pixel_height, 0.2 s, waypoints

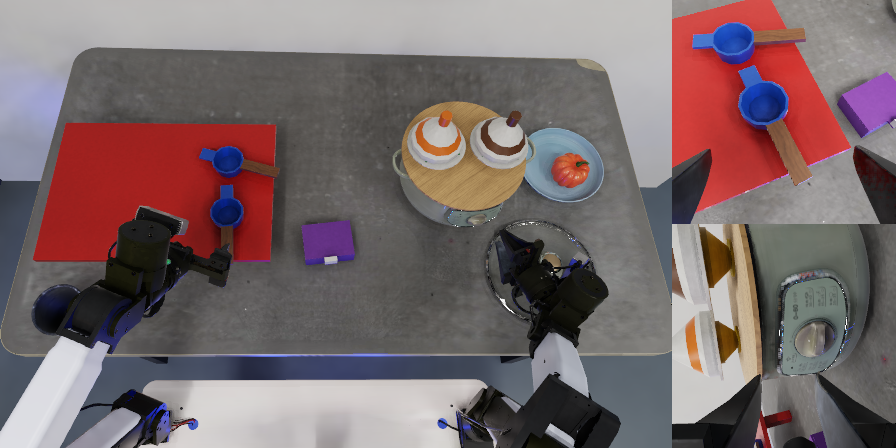R 345 856 327, -34 31 89, 6 95 -31, 32. L -201 752 281, 24 71 66, 94 0 -34, 87. Camera 993, 3 92 38, 100 -3 0

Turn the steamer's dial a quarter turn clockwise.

R509246154498498500499 L199240241500500500501
